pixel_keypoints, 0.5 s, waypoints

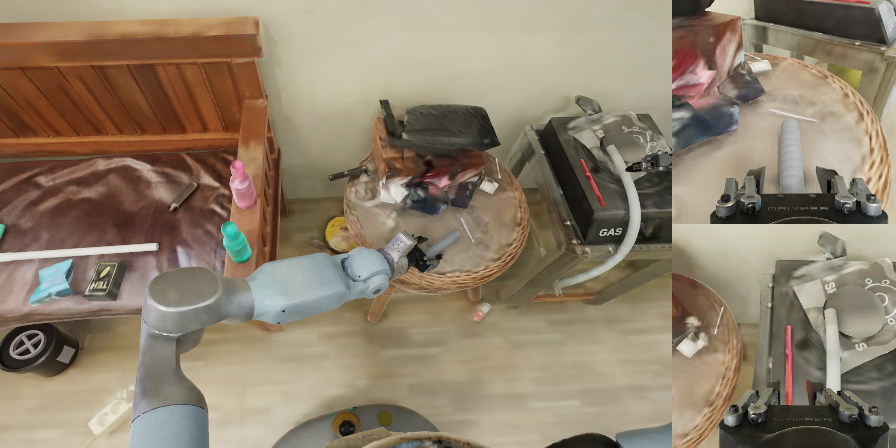R 671 -123 847, -3 2 100, 100 -5 3, 28. L 253 61 983, 66 -12 75, 59 70 -40, 54. Camera 939, 0 -49 -87

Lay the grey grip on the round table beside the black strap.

R847402500785419500809417500 L558551407598557412575519418
